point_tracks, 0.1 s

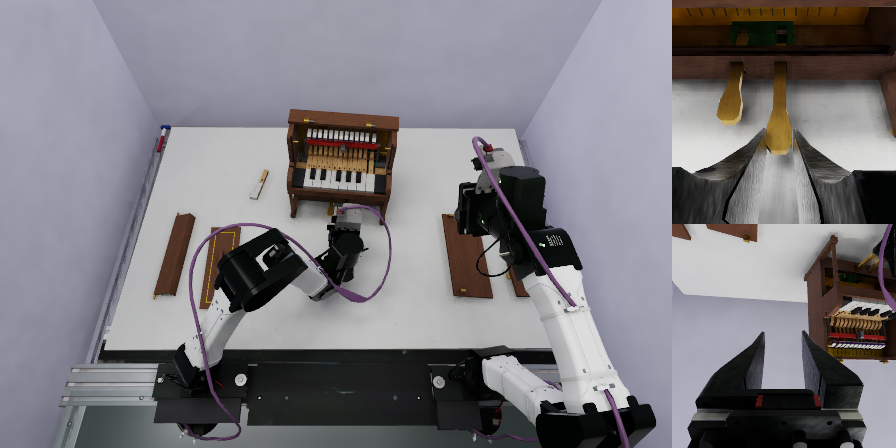R 265 -25 828, -15 -39 91, -99 14 -10, 36. L 24 -8 1083, 7 -77 63, 100 8 -1, 18. Camera 971, 1 -51 -86
0: (495.8, 236.4, 0.719)
1: (479.1, 210.1, 0.831)
2: (453.1, 213.7, 0.825)
10: (342.3, 258.4, 1.007)
11: (352.0, 221.7, 1.083)
12: (337.8, 220.6, 1.083)

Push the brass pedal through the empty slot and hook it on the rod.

0: (495.8, 236.4, 0.719)
1: (479.3, 210.0, 0.831)
2: (452.9, 213.7, 0.825)
10: (342.2, 256.5, 1.007)
11: (349.0, 219.6, 1.082)
12: (341.5, 219.0, 1.083)
